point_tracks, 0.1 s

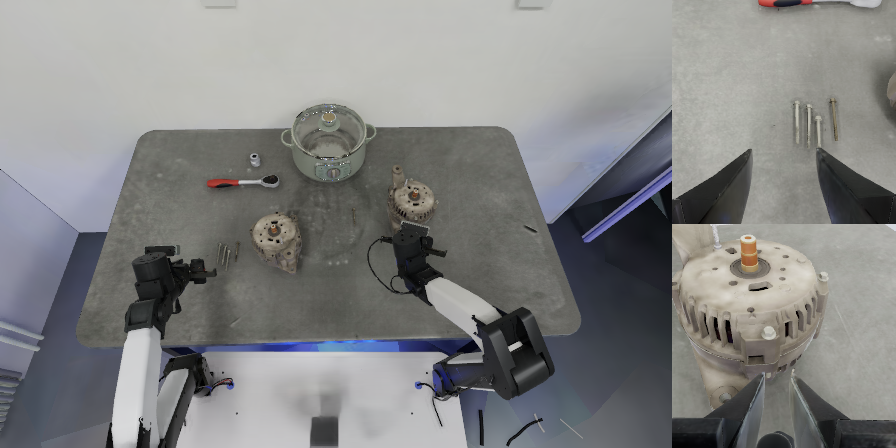R 217 22 992, 25 -48 84, 96 25 -14, 15. L -361 94 891, -5 -29 95, 100 -3 4, 39. Camera 979, 1 -50 -86
0: (411.7, 256.1, 0.891)
1: (408.7, 230.4, 0.995)
2: (421.3, 233.6, 0.990)
10: (170.9, 284.4, 0.776)
11: (201.7, 261.8, 0.892)
12: (177.6, 262.7, 0.890)

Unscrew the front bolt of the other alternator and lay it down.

0: (405.9, 245.9, 0.882)
1: (409.6, 218.1, 0.977)
2: (422.4, 222.9, 0.970)
10: (170.9, 284.4, 0.776)
11: (202.0, 261.9, 0.892)
12: (177.5, 262.8, 0.890)
